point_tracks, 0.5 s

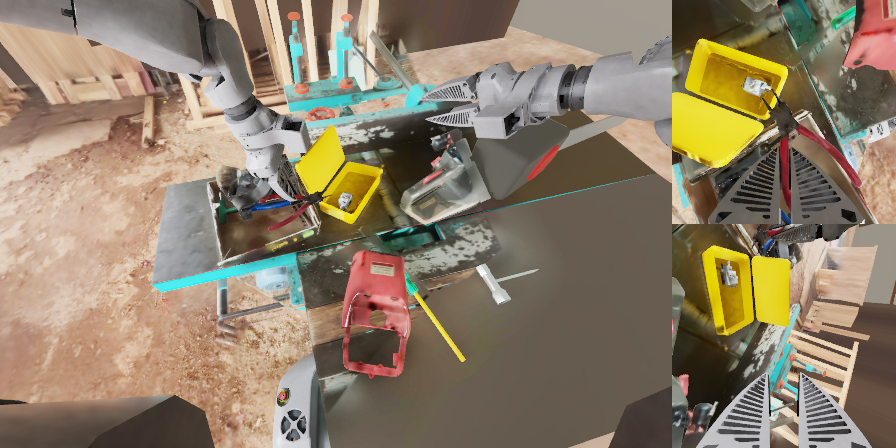R 205 -254 585, -57 -24 79, -47 -69 -55, 37. L -106 -73 664, 22 52 83, -12 86 -50, 11. Base. Head 0 54. Camera 599, -2 -59 -80
0: (486.8, 100.1, 0.491)
1: (434.6, 118.4, 0.601)
2: (427.3, 94.1, 0.570)
10: (272.2, 159.3, 0.565)
11: (291.3, 199.4, 0.657)
12: (293.8, 189.3, 0.672)
base: (0.000, 0.000, 0.000)
head: (0.000, 0.950)

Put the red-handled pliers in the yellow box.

0: (486.7, 100.2, 0.491)
1: (434.6, 118.6, 0.601)
2: (427.2, 94.0, 0.570)
10: (299.4, 158.7, 0.562)
11: (315.0, 193.8, 0.662)
12: (314.6, 187.1, 0.671)
head: (0.000, 0.949)
